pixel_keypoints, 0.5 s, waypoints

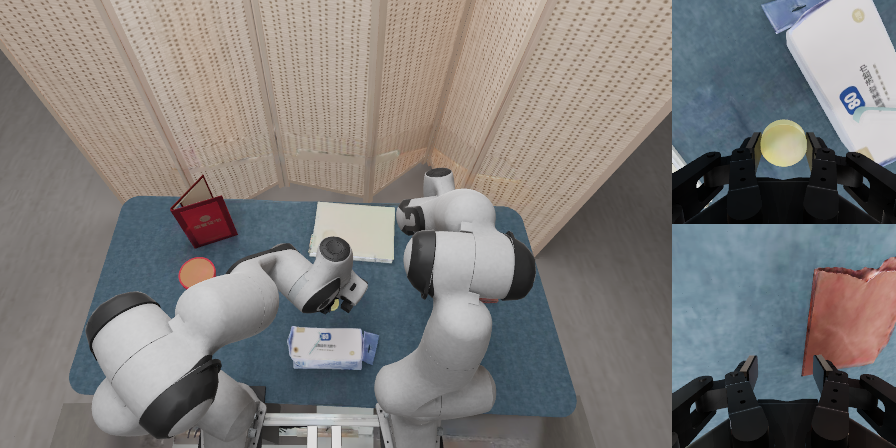R 345 108 1295, 19 77 61, 98 -10 -18, 50. L -12 225 1155, -3 52 85, -55 71 -45, 40. Camera 1261, 1 -52 -86

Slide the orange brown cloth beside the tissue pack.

R618499530609543527633536526 L508652443504675457509667440
